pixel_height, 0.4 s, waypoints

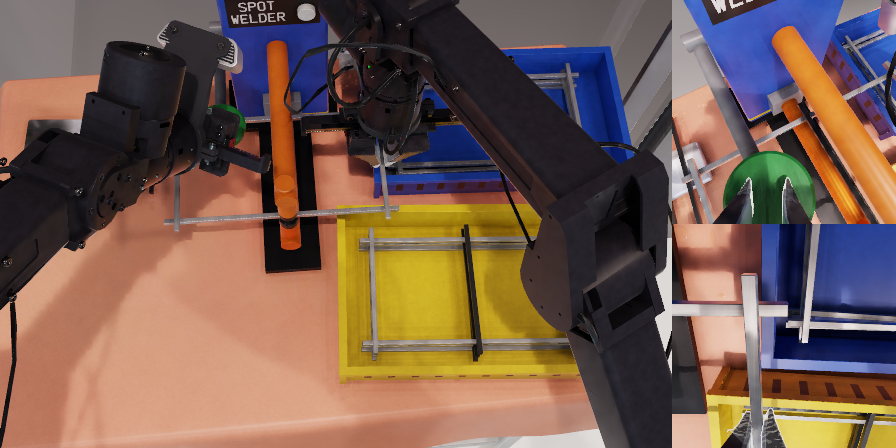R 53 762 423, -1 100 -2, 100 1 8, 5. L -116 691 425, 28 72 64, 92 -1 -39, 15. Camera 868, 0 91 41, 100 -1 0

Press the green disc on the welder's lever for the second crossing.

R384171111501500499495 L199113197502498499499
